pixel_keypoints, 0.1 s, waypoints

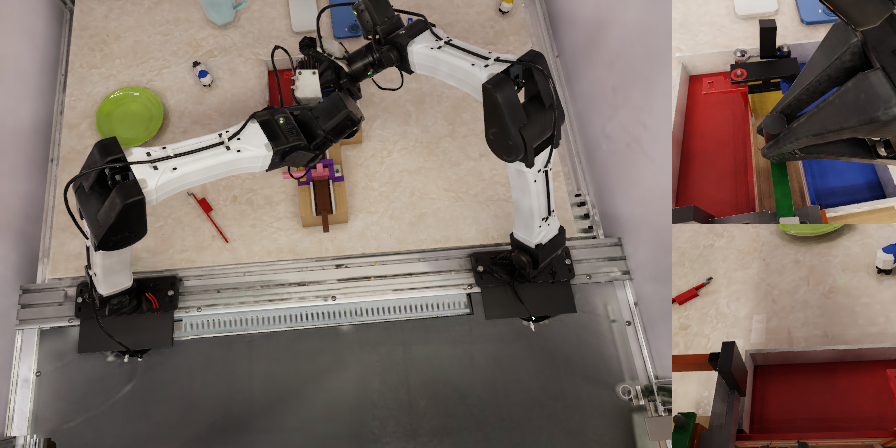R -45 -269 903, -85 31 43, -10 -89 45, 12. L -44 -219 867, 1 -55 84, 100 -2 -3, 8. Camera 912, 0 -28 -96

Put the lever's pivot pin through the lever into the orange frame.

R529259499478307503477296496 L477369501481333501471334500
